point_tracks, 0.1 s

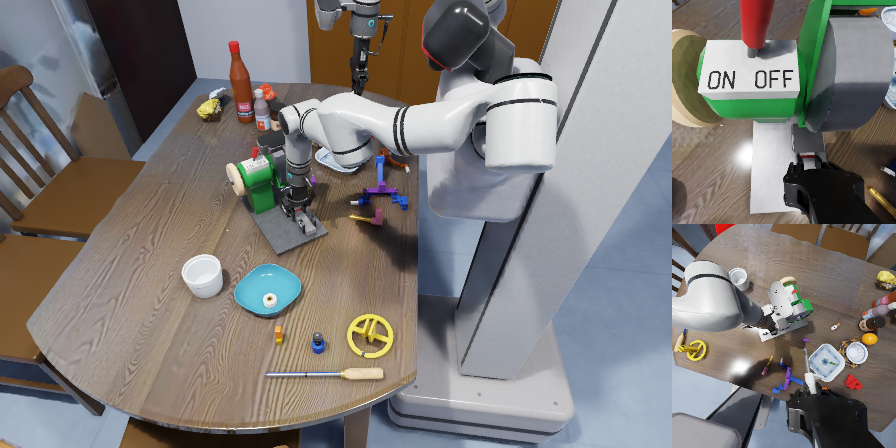R 48 -311 990, -6 68 73, -18 -73 66, 16. L -100 -35 1112, -8 55 83, 86 -38 33, 26. Camera 807, -1 -70 -71
0: (362.0, 40.2, 0.902)
1: (358.2, 95.3, 0.978)
2: (355.0, 87.4, 1.002)
10: (298.3, 181.8, 1.012)
11: (305.8, 207.4, 1.119)
12: (290.2, 213.8, 1.104)

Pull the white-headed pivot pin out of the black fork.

0: (362.0, 40.3, 0.902)
1: (357.5, 93.6, 0.983)
2: (355.7, 89.1, 0.997)
10: (297.2, 180.2, 1.013)
11: (303.9, 206.4, 1.120)
12: (290.0, 212.0, 1.106)
